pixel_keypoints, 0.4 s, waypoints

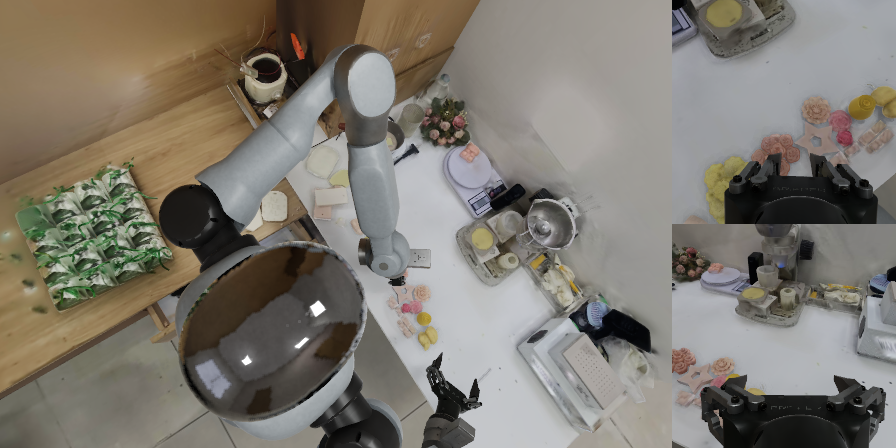R 310 356 1015, 42 -46 79, 79 61 -6, 102. L 183 138 1112, 27 27 92, -7 96 -26, 35. Camera 1174, 14 -25 -96

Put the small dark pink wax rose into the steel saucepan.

L560617531567640526568607527
